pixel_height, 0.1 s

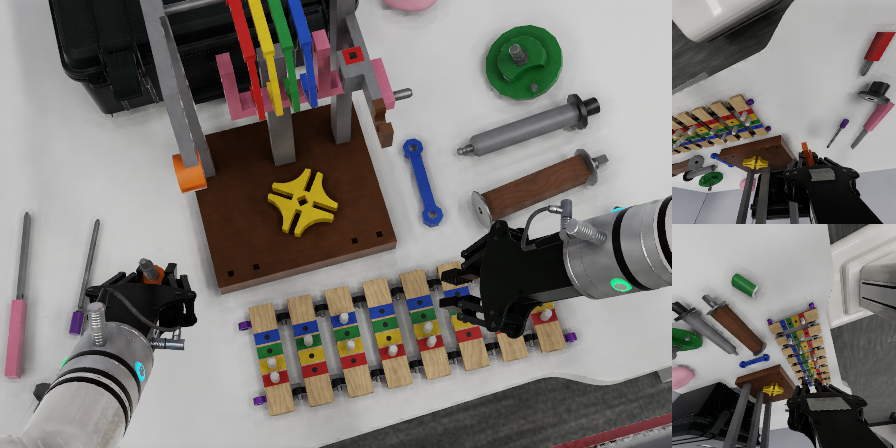R 102 726 202, -58 81 6, -10 0 -99, 18. L -157 761 223, 4 75 66, -100 1 5, 19. Camera 822, 0 94 34, 100 0 0

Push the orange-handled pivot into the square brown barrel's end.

R449291102500497502501 L157282062500503500485
